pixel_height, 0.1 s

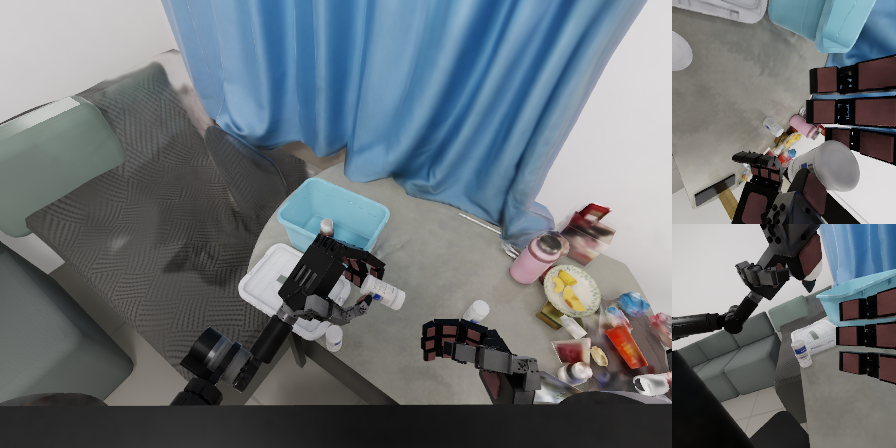R 226 688 213, -41 -35 84, -25 93 26, 72, tips -28 91 161, -13 167 192, -20 188 165, -17 207 137. L 78 643 322, 92 -34 -20, -29 -26 -92, 30, tips -22 -98 158, -24 -149 163, -41 -144 120, -40 -162 93. Base. Camera 917, 1 79 61, 100 -1 0

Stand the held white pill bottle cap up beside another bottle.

R428340229499498501499t500500500i500501501m500501501r500500500 L369288274500500500498t500500500i500499501m500500500r500500500 B500500500
